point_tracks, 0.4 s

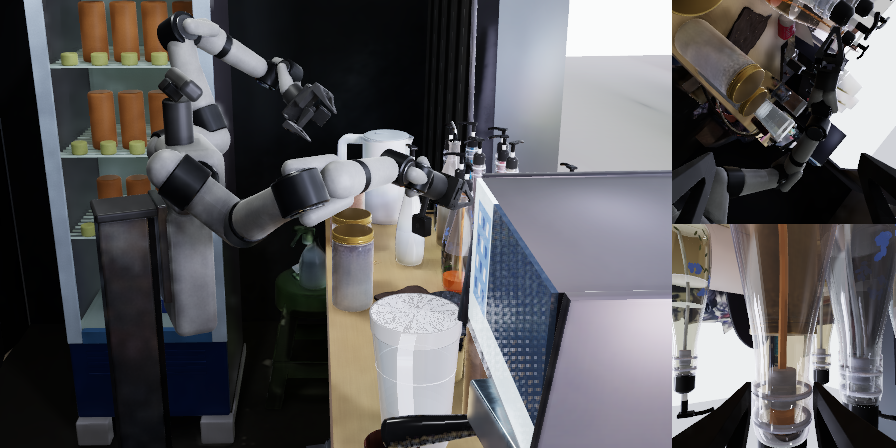R 279 -55 1762, 72 25 65, -59 -28 76, 37. L -39 -244 1961, 54 66 -53, 66 -72 -21, 90. Camera 767, 0 -94 -34
0: (428.0, 183.1, 1.684)
1: (472.5, 202.1, 1.741)
2: (453.9, 195.5, 1.784)
10: (295.0, 96.2, 2.025)
11: (334.9, 107.4, 1.950)
12: (305.2, 140.8, 1.973)

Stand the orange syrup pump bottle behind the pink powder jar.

0: (428.4, 176.6, 1.680)
1: (470.5, 193.3, 1.743)
2: (457.4, 188.9, 1.774)
10: (295.0, 96.1, 2.025)
11: (334.9, 107.4, 1.949)
12: (305.2, 140.8, 1.973)
